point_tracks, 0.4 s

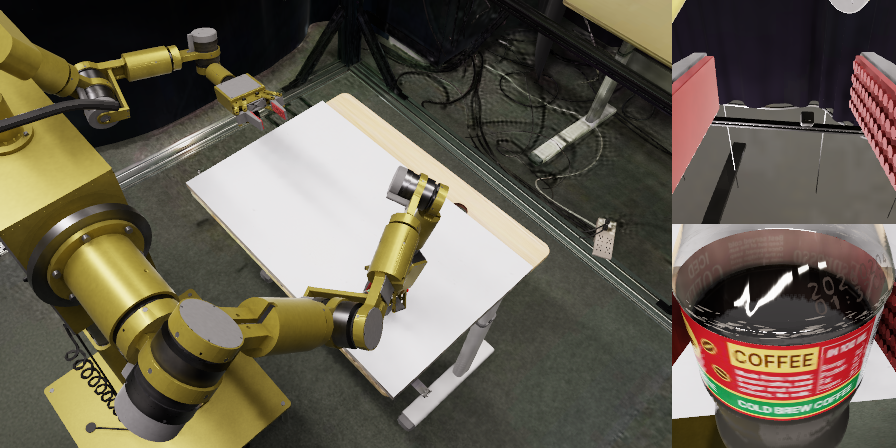R 94 178 1382, -29 65 70, 48 73 -48, 62. L -142 -232 1313, 54 50 -67, 83 -44 34, 51. Camera 1263, 1 -59 -81
0: (395.0, 270.1, 1.298)
1: (367.5, 287.2, 1.402)
2: (385.6, 315.2, 1.363)
10: (247.1, 98.9, 1.394)
11: (285.2, 112.4, 1.325)
12: (257.0, 124.9, 1.301)

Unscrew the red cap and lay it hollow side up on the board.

0: (393.1, 268.9, 1.272)
1: (373.7, 285.9, 1.378)
2: (385.1, 299.7, 1.365)
10: (247.1, 98.9, 1.394)
11: (285.1, 112.5, 1.325)
12: (257.2, 124.9, 1.301)
